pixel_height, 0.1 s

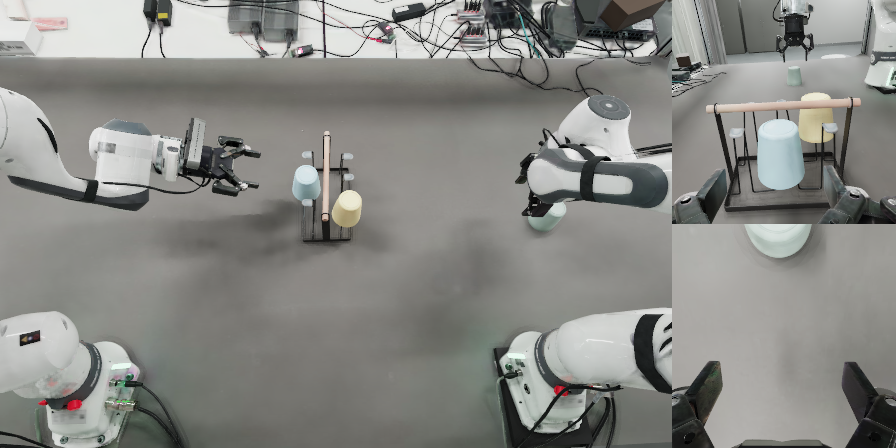R 492 893 464, 1 100 -1, -1 -1 -100, 85. L -169 843 508, 95 31 2, 2 0 -100, 79. Camera 1029, 2 92 40, 100 -2 0

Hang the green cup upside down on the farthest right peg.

R538201125501496501501 L259171186500500500499
